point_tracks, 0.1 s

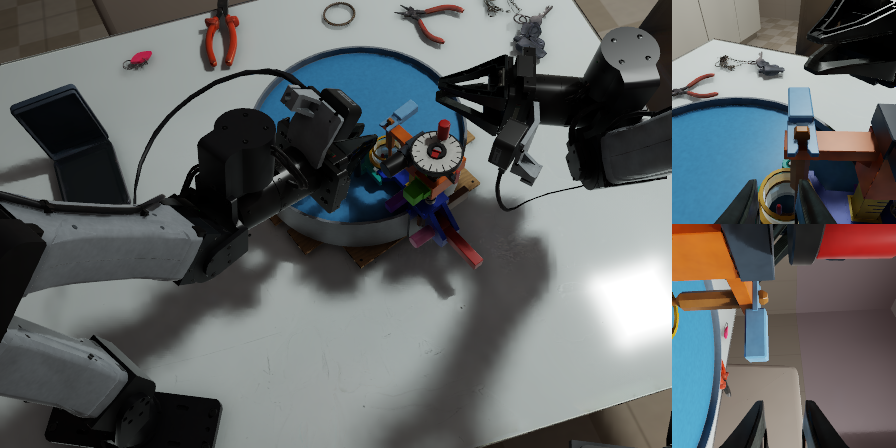R 133 -156 711, -99 -11 11, -4 -49 -87, 20. L 29 -102 712, 73 -46 50, 66 65 -37, 20. Camera 737, -7 -47 -88
0: (553.9, 100.6, 0.698)
1: (447.2, 103.1, 0.729)
2: (451.3, 80.1, 0.694)
10: (281.6, 180.4, 0.652)
11: (372.2, 147.2, 0.705)
12: (349.5, 127.2, 0.720)

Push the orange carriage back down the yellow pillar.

0: (562.9, 94.3, 0.686)
1: (454.1, 96.3, 0.716)
2: (458.7, 72.9, 0.682)
10: (273.0, 184.0, 0.656)
11: (362.6, 152.2, 0.712)
12: (340.5, 133.0, 0.726)
